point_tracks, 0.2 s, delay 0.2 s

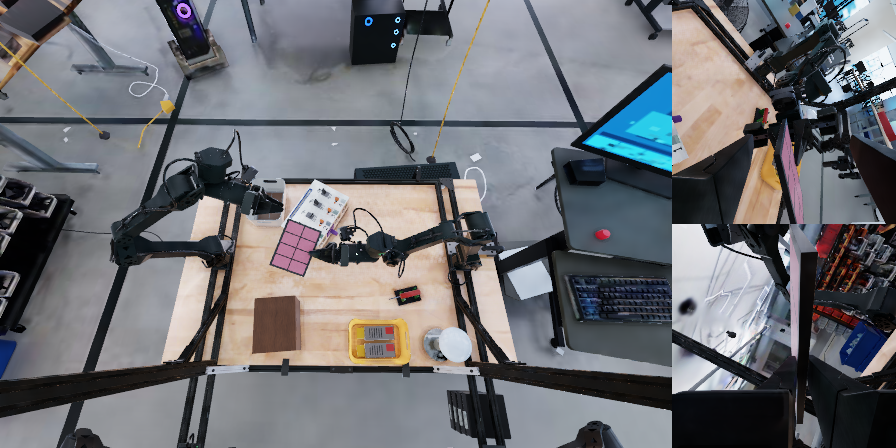R -69 85 790, -98 -2 -21, -21 -3 98, 6. L -152 -45 742, 93 28 25, 19 22 -96, 63. Camera 1054, 0 -40 -91
0: (352.3, 253.7, 0.815)
1: (312.4, 254.3, 0.777)
2: (311.3, 253.1, 0.802)
10: (233.8, 193.3, 0.712)
11: (279.2, 209.8, 0.702)
12: (279.4, 204.7, 0.782)

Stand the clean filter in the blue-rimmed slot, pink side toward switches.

0: (362.9, 237.0, 0.807)
1: (323.8, 230.1, 0.770)
2: (322.8, 228.3, 0.789)
10: (233.8, 193.4, 0.712)
11: (279.2, 209.8, 0.702)
12: (279.4, 204.7, 0.782)
